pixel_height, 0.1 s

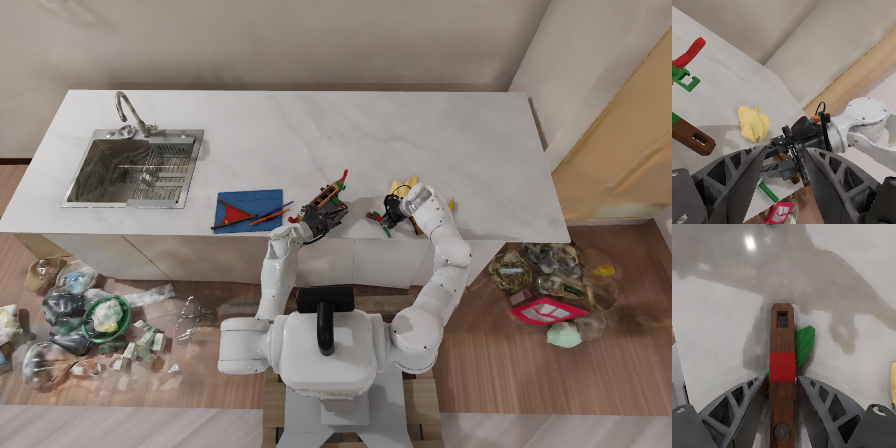R 168 1329 754, -47 87 18, 42 4 91, 22. L 8 1173 695, 81 15 57, 50 -69 -53, 30. Camera 1351, -2 88 48, 100 2 0

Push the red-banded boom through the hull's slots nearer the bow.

R383219022500500500478 L344212178500500500499
